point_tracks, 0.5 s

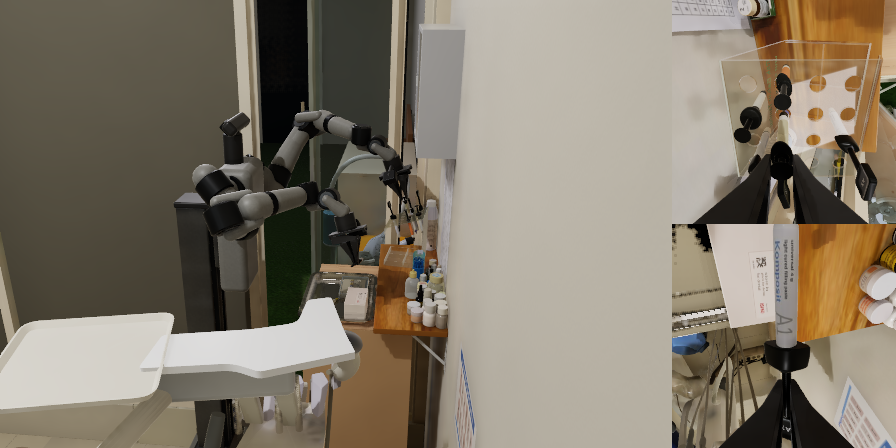R 55 103 1646, 25 96 8, 95 -23 -21, 4. L 221 -91 1936, 33 91 24, -90 24 36, 14. Camera 810, 0 -94 -34
0: (344.9, 219.5, 1.636)
1: (351.5, 262.0, 1.648)
2: (359.8, 260.1, 1.643)
10: (392.2, 161.8, 1.907)
11: (398.7, 197.5, 1.942)
12: (408.4, 194.9, 1.930)

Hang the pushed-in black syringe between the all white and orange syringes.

0: (344.9, 219.5, 1.637)
1: (352.2, 261.9, 1.648)
2: (359.1, 260.3, 1.644)
10: (394.8, 167.0, 1.911)
11: (401.8, 202.3, 1.945)
12: (409.9, 200.2, 1.935)
